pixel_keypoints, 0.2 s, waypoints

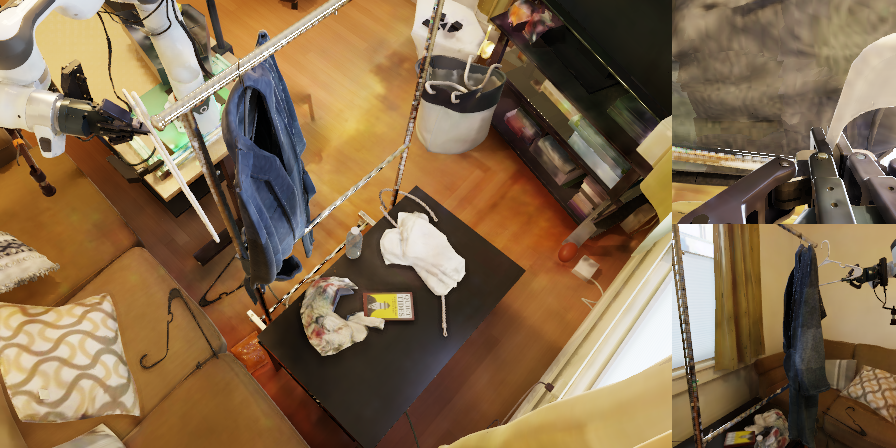R -395 -199 1061, 98 14 16, 20 -43 -88, 7. Camera 1827, 0 -46 -89

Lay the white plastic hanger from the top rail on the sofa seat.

R265380556320410571321406578
